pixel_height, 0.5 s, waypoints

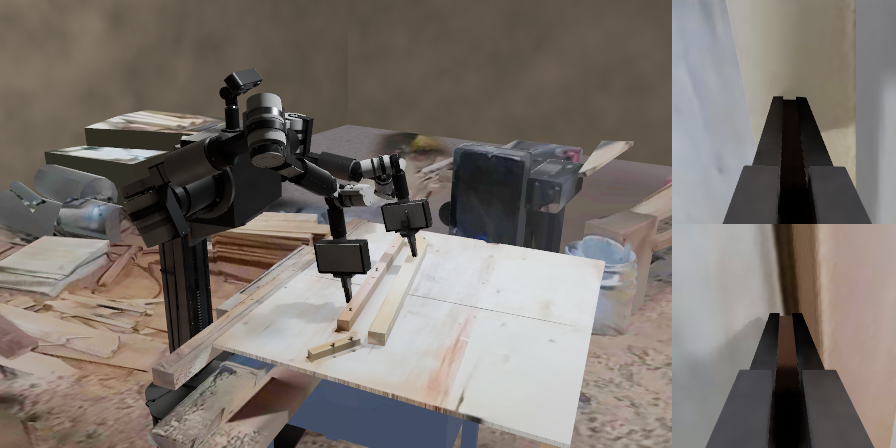R 36 782 1551, 15 99 -8, 89 -17 -42, 0. L 247 760 1823, 22 97 -11, -88 25 41, 0. Camera 809, 0 34 94, 100 0 0

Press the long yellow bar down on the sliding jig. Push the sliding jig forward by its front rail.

R359300027500500500500 L423254047500500500500
